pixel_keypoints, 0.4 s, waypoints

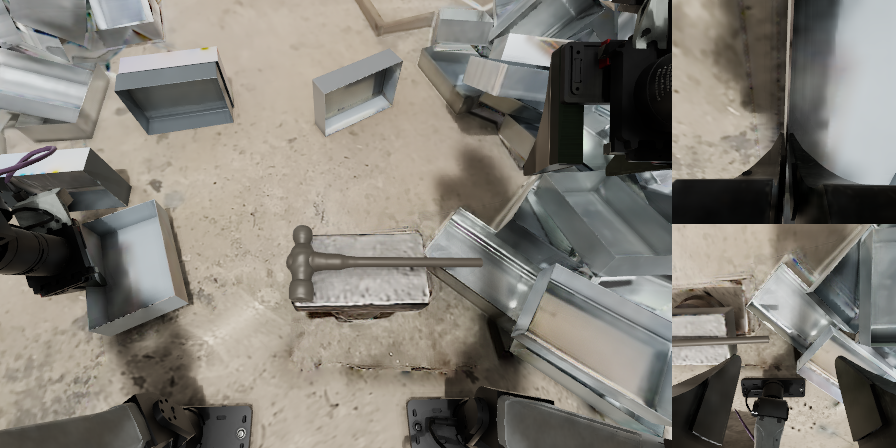R 256 -66 324, -2 -2 100, 100 1 2, 87. L -409 95 517, -14 19 97, 90 -37 21, 3. Camera 559, 2 -44 -90

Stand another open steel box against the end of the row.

R870359500 L182569424252564442240570444
